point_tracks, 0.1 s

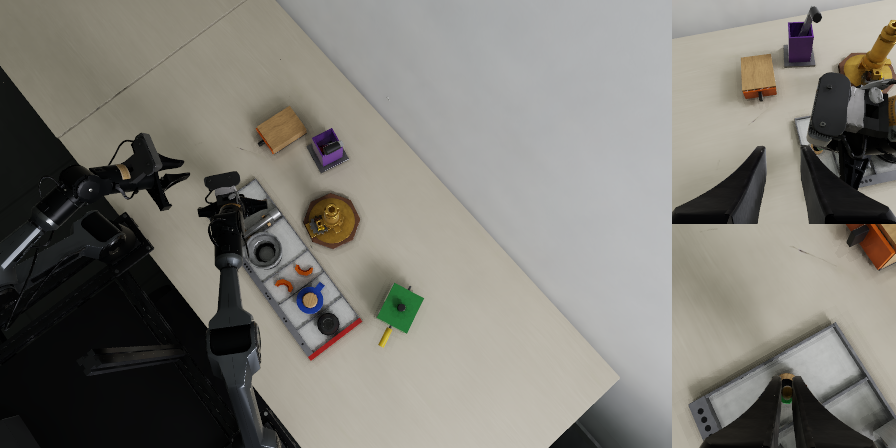R -249 -60 1367, -6 -30 95, 99 -12 3, 7. L -342 -118 1203, 67 -20 72, 44 88 -17, 25. Camera 1387, 0 -20 -98
0: (230.5, 213.3, 1.253)
1: (230.8, 200.6, 1.367)
2: (241.8, 199.3, 1.367)
10: (129.0, 177.7, 1.117)
11: (184.4, 179.2, 1.199)
12: (176.3, 161.5, 1.207)

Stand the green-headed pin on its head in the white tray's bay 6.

0: (231.2, 213.3, 1.262)
1: (232.7, 201.0, 1.376)
2: (241.3, 200.0, 1.377)
10: (129.1, 177.5, 1.117)
11: (184.5, 179.3, 1.199)
12: (176.3, 161.3, 1.207)
